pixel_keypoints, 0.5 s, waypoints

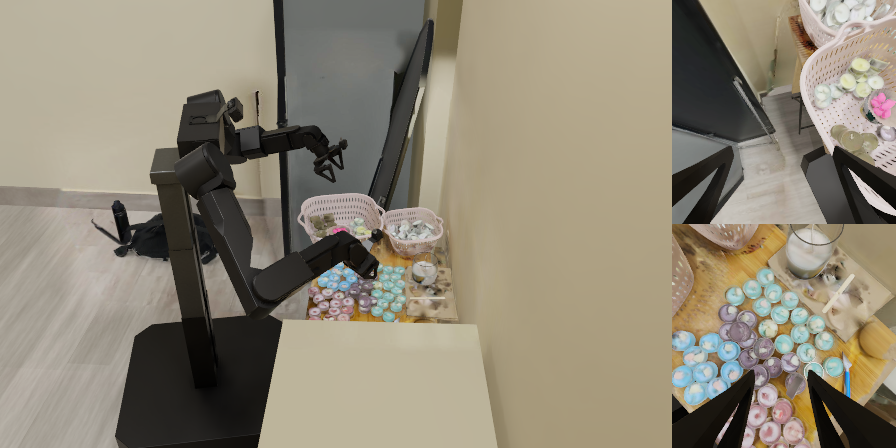R 96 144 1802, 39 52 76, 64 43 -63, 52. L 4 -190 2214, 54 78 32, -30 54 -79, 99. Camera 1255, 0 -83 -56

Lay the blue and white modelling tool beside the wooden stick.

R526572470534593469548610471 L483385500496435502506415498
